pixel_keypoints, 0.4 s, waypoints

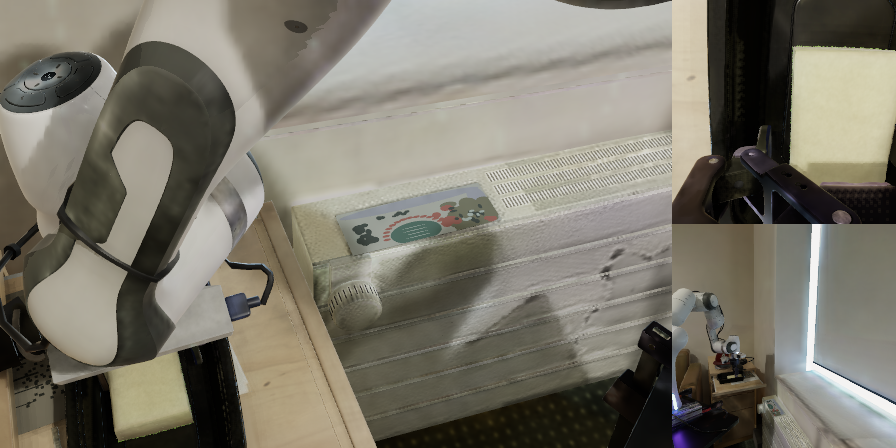R -176 138 795, 3 68 73, -95 25 -19, 83. Camera 647, 0 -69 -72

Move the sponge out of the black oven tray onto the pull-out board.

R288605500360706497264742498
